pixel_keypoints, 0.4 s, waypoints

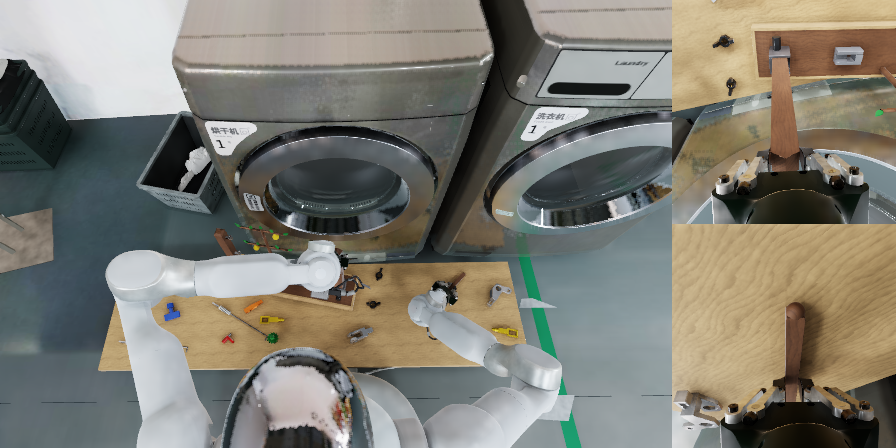R 421 222 1424, 53 -11 84, -70 -62 35, 14. L 2 91 1139, 14 -2 99, -98 -15 14, 30. Camera 1491, -2 -47 -88

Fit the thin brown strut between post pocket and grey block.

R617623392616623414612617410 L494554500497546498504548502
